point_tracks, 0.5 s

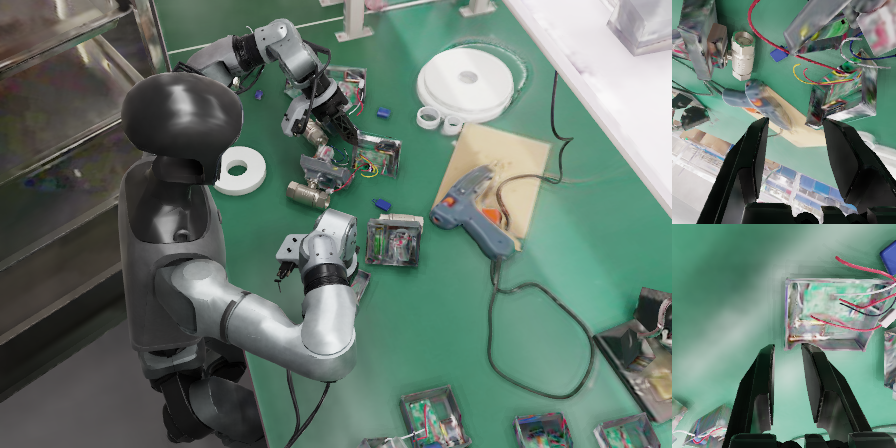R -3 112 1022, -3 59 81, 41 -73 55, 19. L 27 -158 1143, 53 65 55, -22 -53 82, 40. Camera 972, 0 -58 -82
0: (336.3, 253.0, 0.925)
1: (328.9, 304.2, 1.011)
2: (339.0, 285.0, 1.032)
10: (314.4, 83.8, 1.077)
11: (347.1, 128.5, 1.168)
12: (355.0, 142.5, 1.119)

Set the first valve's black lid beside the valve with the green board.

0: (332.2, 260.0, 0.941)
1: (325.9, 309.1, 1.028)
2: (335.7, 290.0, 1.049)
10: (314.2, 81.7, 1.073)
11: (348.3, 126.2, 1.163)
12: (356.1, 140.1, 1.114)
